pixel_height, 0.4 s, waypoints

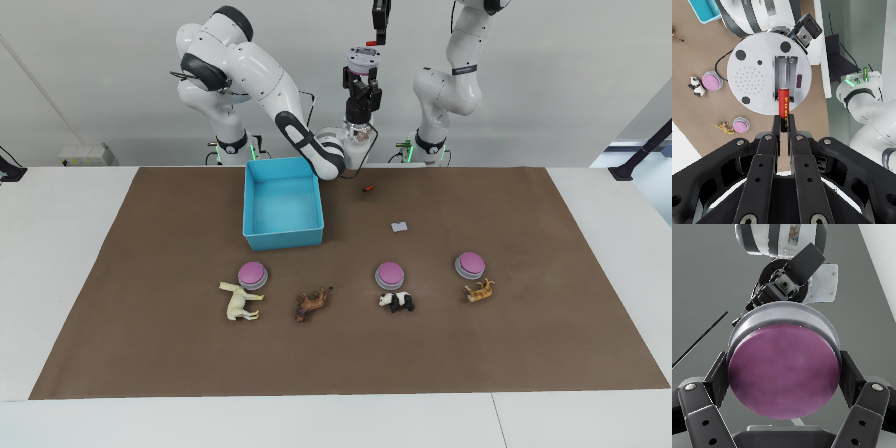R 77 408 792, 1 -100 0, -54 -1 84, 79. L 115 356 800, 9 99 -6, 22 4 97, 9. Camera 891, 2 81 58, 100 -2 0

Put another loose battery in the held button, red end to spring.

R366061483499500499460 L377040527501504500491
